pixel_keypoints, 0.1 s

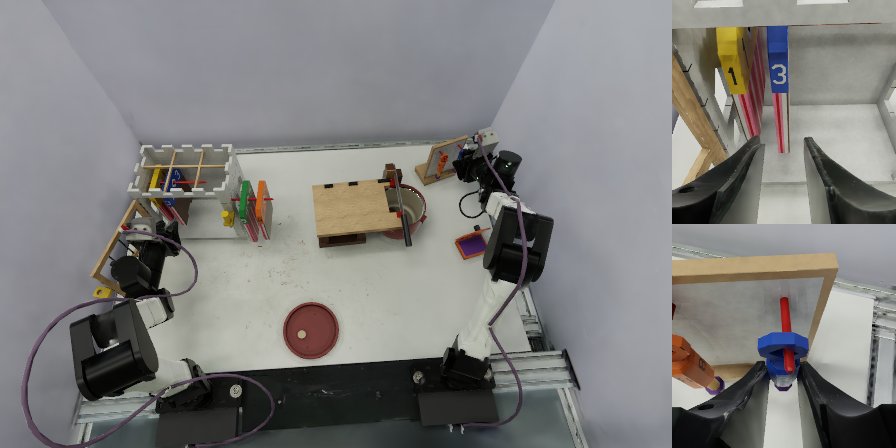R 378 -190 1117, -29 -65 70, 95 -28 14, 19. L -434 1 950, -1 -88 47, 100 -1 1, 28. Camera 995, -1 -49 -87

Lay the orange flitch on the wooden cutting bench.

R646440501621407502627405500 L332591486351526497330528498
